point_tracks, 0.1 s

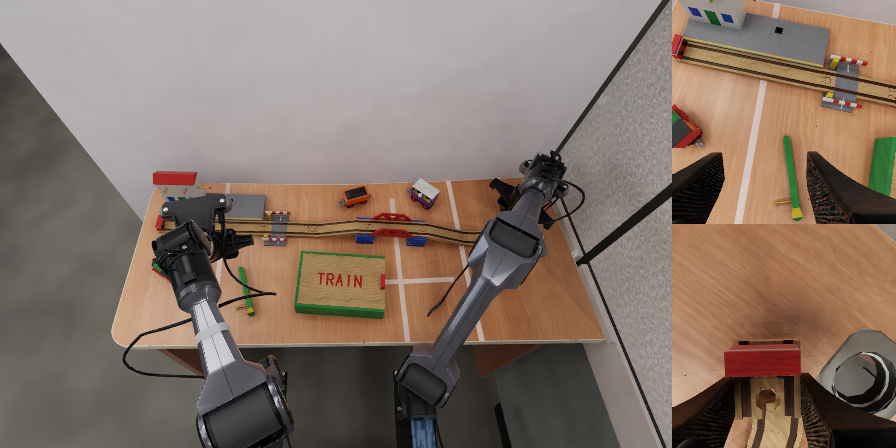R 447 -22 1034, 10 40 91, 68 64 -36, 40. L -241 45 809, -9 5 99, 98 -16 10, 53. Camera 921, 0 -50 -86
0: (528.0, 193.1, 0.925)
1: (503.0, 208.0, 1.045)
2: (522.5, 222.9, 1.024)
10: (200.0, 246.8, 0.689)
11: (232.9, 243.4, 0.812)
12: (195.6, 249.7, 0.805)

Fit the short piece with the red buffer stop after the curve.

0: (528.9, 194.3, 0.926)
1: (506.5, 210.5, 1.044)
2: (521.8, 222.4, 1.026)
10: (200.1, 246.8, 0.689)
11: (233.4, 243.4, 0.812)
12: (195.5, 249.8, 0.805)
